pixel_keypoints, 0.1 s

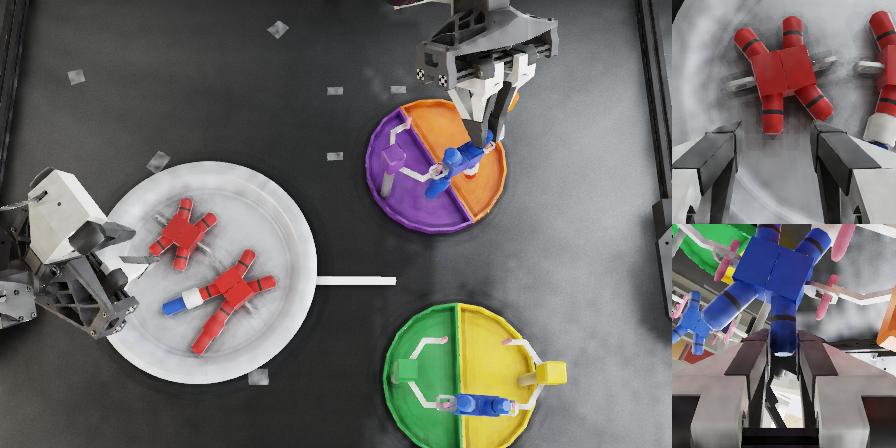R 152 -93 716, 7 88 47, 81 -33 49, 14. L -218 27 771, 50 -17 85, 66 71 -25, 37. Camera 802, 0 -28 -96

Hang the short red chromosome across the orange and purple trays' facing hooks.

R651185500641368505654361495 L212574507319564507286504506
